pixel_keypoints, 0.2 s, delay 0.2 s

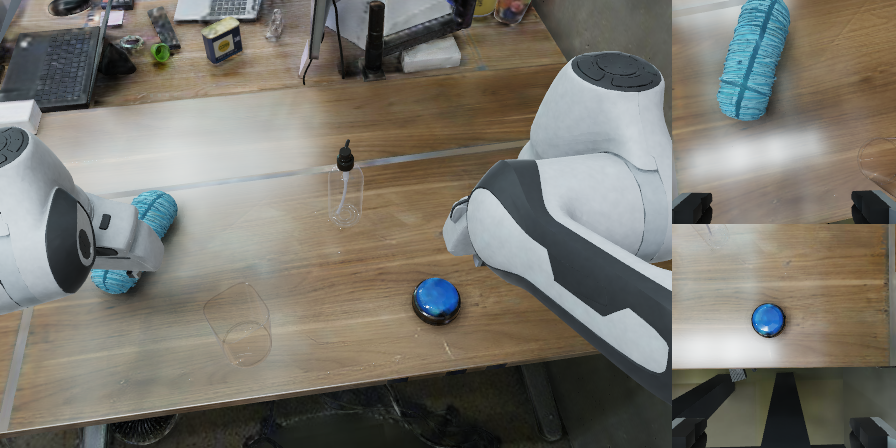R 226 36 673, -1 58 82, 99 -10 8, 78. L -336 65 778, 1 50 87, 100 3 -3, 78. Camera 880, 0 -58 -82

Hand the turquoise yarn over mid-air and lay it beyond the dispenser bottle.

L233490590299549577240539584
